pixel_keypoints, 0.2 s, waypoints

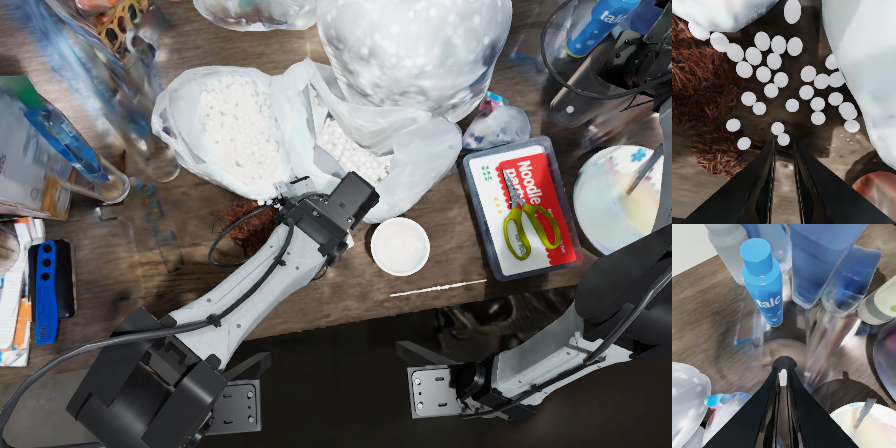R 443 -250 663, 24 -41 88, 92 40 -6, 11. L -37 26 752, -8 2 100, 91 -40 8, 22. Camera 762, 1 -19 -98

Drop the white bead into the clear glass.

R816276506769256507797273505 L480522506487514504468526505
